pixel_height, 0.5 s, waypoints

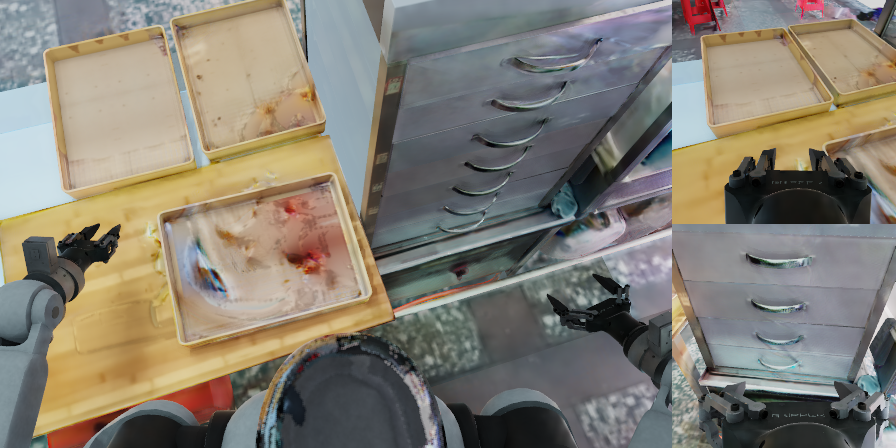R 465 1084 307, -33 59 73, 92 2 40, 102. L -439 1063 415, 7 67 74, 100 -5 -5, 41. Camera 1232, 1 93 37, 100 -1 0

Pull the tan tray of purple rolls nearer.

L090202169495492498499
